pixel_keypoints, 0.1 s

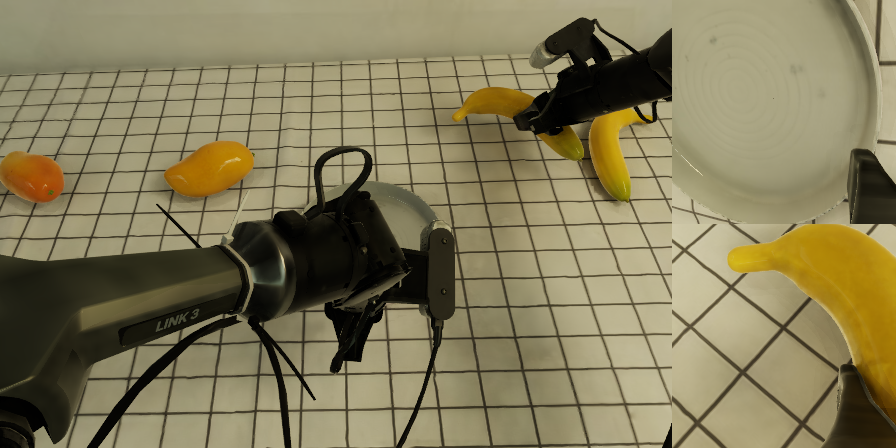R 269 -151 768, -41 7 91, 77 -51 38, 35. L 22 74 598, 6 25 97, -7 97 -25, 18. Camera 579, -4 -62 -78

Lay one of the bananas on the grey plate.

R779281476699327489708317471 L518567480521627483523568485
